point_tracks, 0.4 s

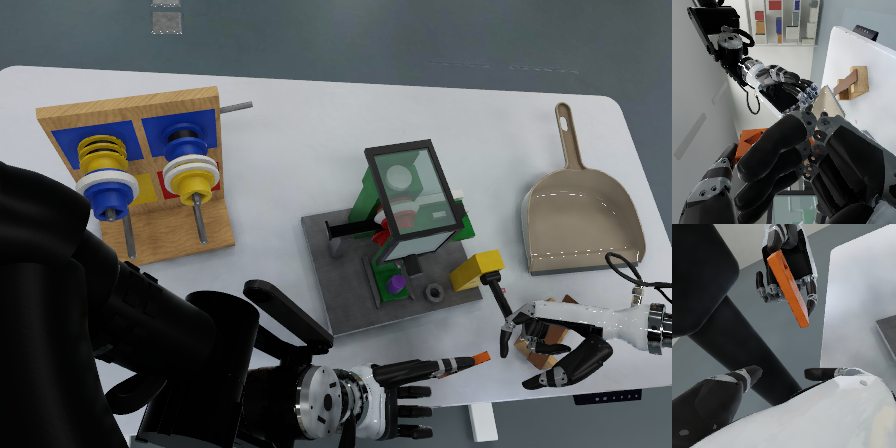R 228 180 632, -86 51 -3, -38 -60 70, 37, tips -34 95 198, -37 156 216, -44 110 161, -64 116 153, -85 122 146. L 134 171 587, 89 -32 32, -18 40 90, 77, tips 37 87 191, 40 193 202, 46 120 151, 68 124 144, 89 128 137. Camera 762, 18 -40 -90
0: (596.7, 317.6, 0.635)
1: (531.3, 385.3, 0.612)
2: (502.6, 348.9, 0.652)
3: (-0.034, 0.095, 0.198)
4: (-0.037, 0.156, 0.216)
5: (-0.044, 0.110, 0.161)
6: (-0.064, 0.116, 0.153)
7: (-0.085, 0.122, 0.146)
10: (360.5, 415.3, 0.548)
11: (434.7, 374.8, 0.631)
12: (467.0, 363.5, 0.543)
13: (0.037, 0.087, 0.191)
14: (0.040, 0.193, 0.202)
15: (0.046, 0.120, 0.151)
16: (0.068, 0.124, 0.144)
17: (0.089, 0.128, 0.137)

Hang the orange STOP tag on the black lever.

0: (592.5, 310.4, 0.594)
1: (513.7, 377.9, 0.593)
2: (488.8, 335.0, 0.618)
10: (360.5, 415.2, 0.548)
11: (436.8, 374.0, 0.624)
12: (464.2, 364.4, 0.550)
13: (0.037, 0.086, 0.191)
